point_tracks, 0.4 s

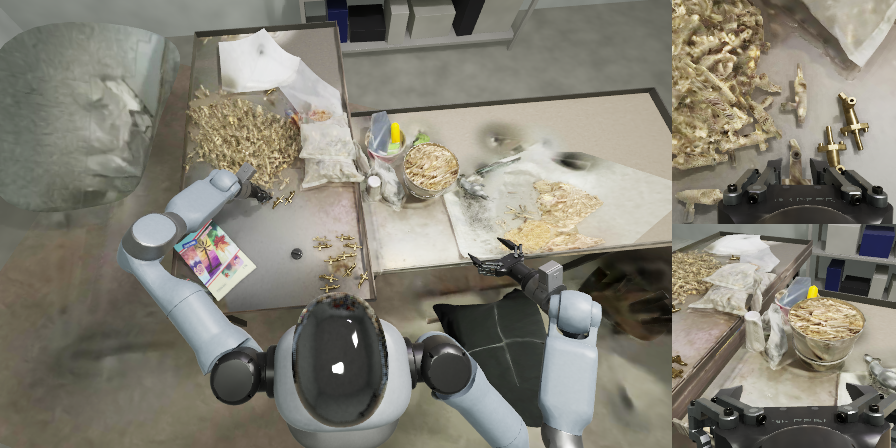R 436 65 1001, -36 -46 81, 89 -43 15, 103. L -269 -113 1338, 29 4 96, 74 62 -25, 29. Camera 1219, -1 -37 -93
0: (514.2, 268.5, 0.904)
1: (465.1, 254.9, 0.992)
2: (499.1, 236.6, 1.011)
10: (252.6, 191.6, 1.223)
11: (272.8, 199.2, 1.332)
12: (264.3, 191.9, 1.344)

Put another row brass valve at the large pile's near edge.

10: (261.1, 190.4, 1.163)
11: (282.2, 200.5, 1.268)
12: (274.6, 191.2, 1.282)
